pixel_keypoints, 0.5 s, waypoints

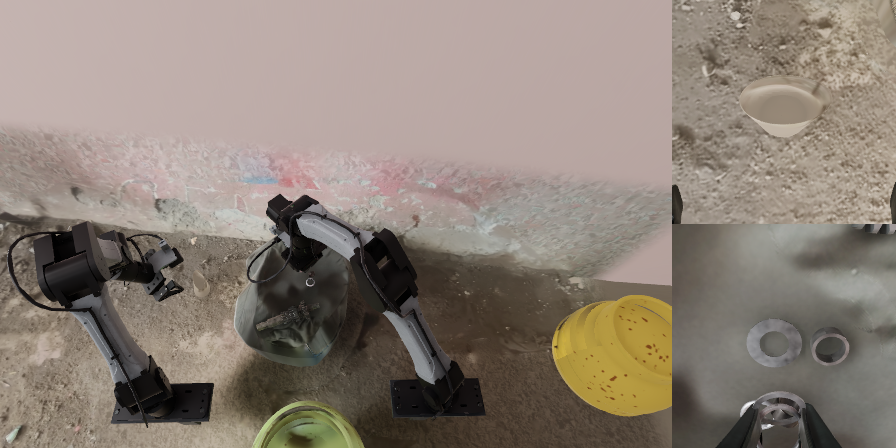R -80 112 1054, -1 56 83, 71 -58 40, 19. L -482 155 1154, 38 23 90, 61 67 -43, 97. Camera 1232, 3 -54 -84

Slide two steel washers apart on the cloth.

R457540489456579491465568488 L304571500347603498328556502
